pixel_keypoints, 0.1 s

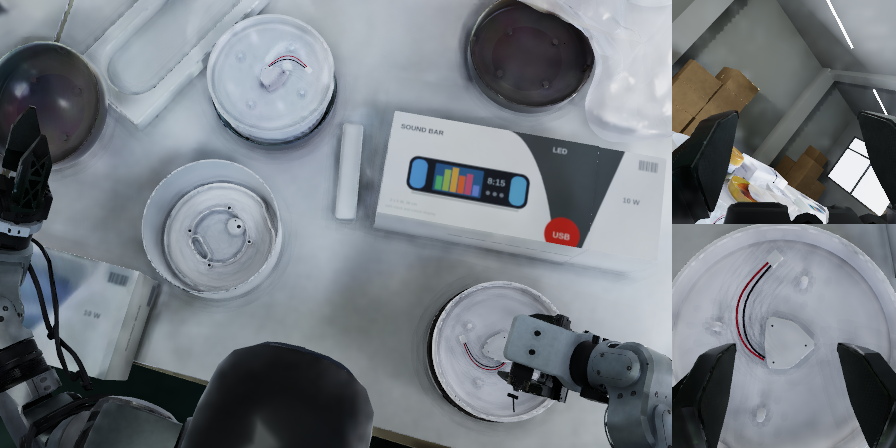R 210 148 858, -51 0 86, 35 -92 20, 56. L -303 -94 733, 39 -85 -35, 45 51 -73, 69. Camera 978, 0 -21 -98

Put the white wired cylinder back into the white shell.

R762708485667730485687632486 L175511500209392498196334502
